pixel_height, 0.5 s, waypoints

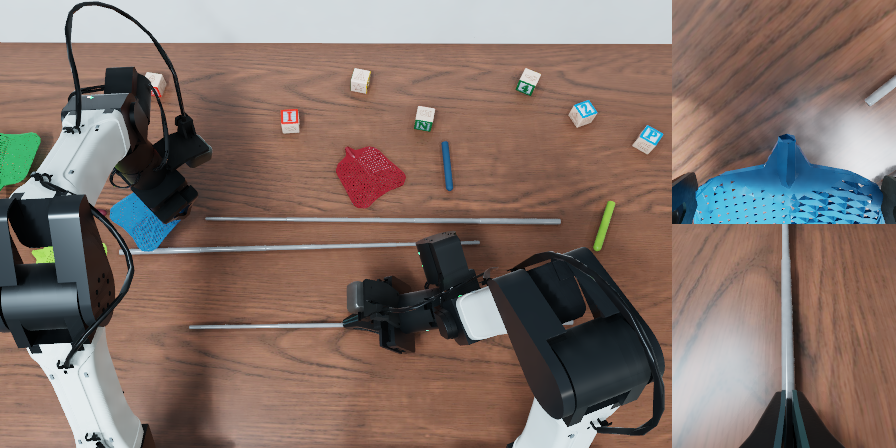R 9 876 223, -85 52 -2, -1 1 100, 6. L -285 832 421, 3 100 7, 70 3 -71, 87. Camera 893, -2 91 41, 100 2 0

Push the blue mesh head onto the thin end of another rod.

R351320026501500502495 L163242050498551497496
